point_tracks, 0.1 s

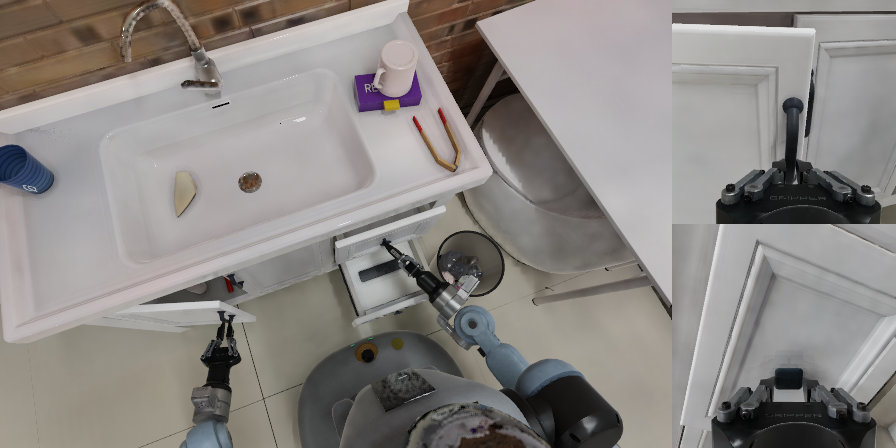R 139 57 1023, -68 -64 36, 34 17 93, 31. L -284 255 986, -7 -68 73, 100 -7 2, 13. Camera 1339, 0 -30 -95
0: (420.8, 275.5, 0.980)
1: (385.2, 244.0, 1.000)
2: (389.1, 246.2, 1.047)
10: (220.1, 365.4, 0.898)
11: (233.5, 321.1, 0.986)
12: (221.0, 322.1, 0.985)

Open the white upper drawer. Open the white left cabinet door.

0: (423.1, 281.5, 0.974)
1: (388.3, 250.4, 1.008)
2: (389.8, 251.2, 1.027)
10: (216.4, 380.4, 0.888)
11: (228.5, 334.7, 0.977)
12: (220.7, 335.3, 0.976)
